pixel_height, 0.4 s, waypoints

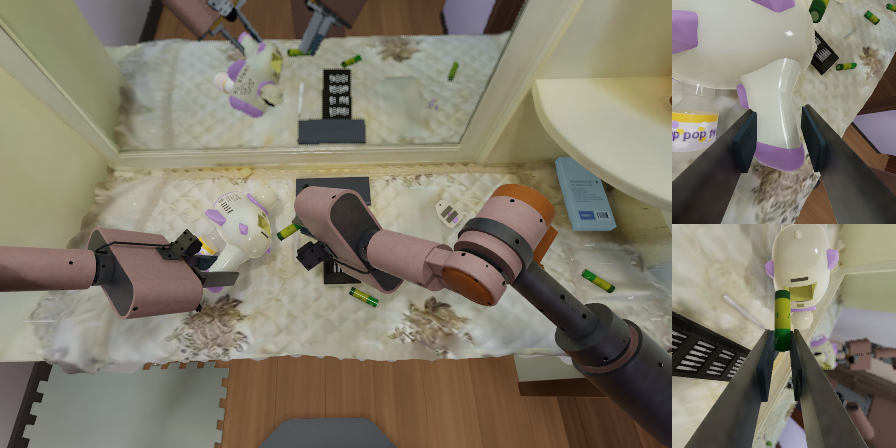R -51 477 228, -55 67 50, -53 -74 42, 13. L -178 513 167, 57 79 25, 68 -28 -67, 33. Camera 591, -1 90 43, 100 1 0

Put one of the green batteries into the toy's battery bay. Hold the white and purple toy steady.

R295217105500500500487 L222271078500500500489
